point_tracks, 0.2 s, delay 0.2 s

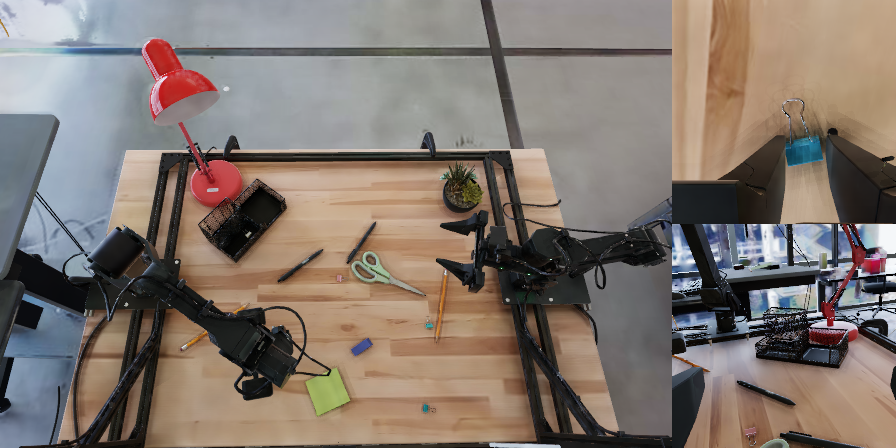R 230 42 901, -97 -21 8, 22 -85 47, 80. L -179 306 971, -2 41 91, 17 90 -41, 15. Camera 1026, 1 -42 -91
0: (499.9, 255.7, 0.892)
1: (441.1, 264.7, 0.878)
2: (445.7, 223.7, 0.924)
10: (249.7, 349.3, 0.862)
11: (259.1, 364.8, 0.964)
12: (257.6, 349.0, 0.979)

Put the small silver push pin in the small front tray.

0: (499.9, 255.7, 0.892)
1: (441.1, 264.7, 0.877)
2: (445.7, 223.7, 0.924)
10: (246.5, 346.4, 0.822)
11: (256.3, 359.2, 0.928)
12: (255.4, 349.9, 0.936)
